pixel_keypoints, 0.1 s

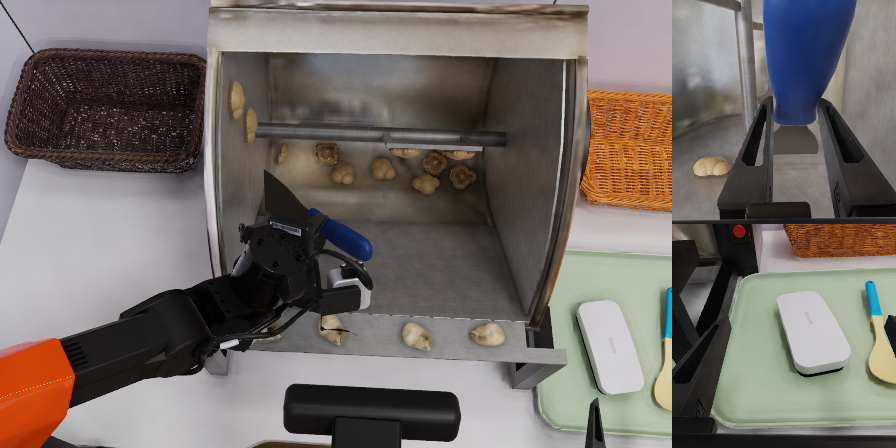R 363 226 743, 9 -87 48, 100 9 -1, 94. L -20 7 752, 41 -46 79, -2 86 51, 27. Camera 874, 0 -43 -90

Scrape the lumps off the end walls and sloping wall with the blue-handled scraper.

L427575439481489425481467439
